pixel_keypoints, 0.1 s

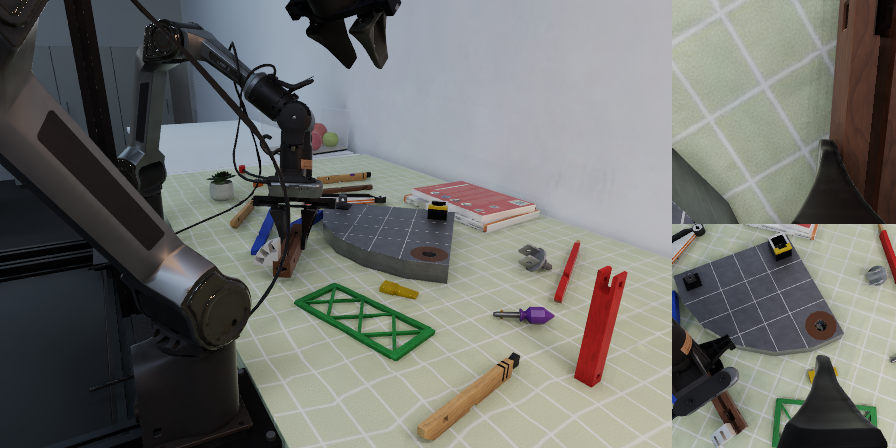R 34 -206 546, 43 51 75, 77 23 -60, 40. L -75 32 792, -3 100 7, -100 -4 8, 28. Camera 337, 0 -94 -34

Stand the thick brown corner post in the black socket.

R484124500508249502550249498 L457390492457494489467493492
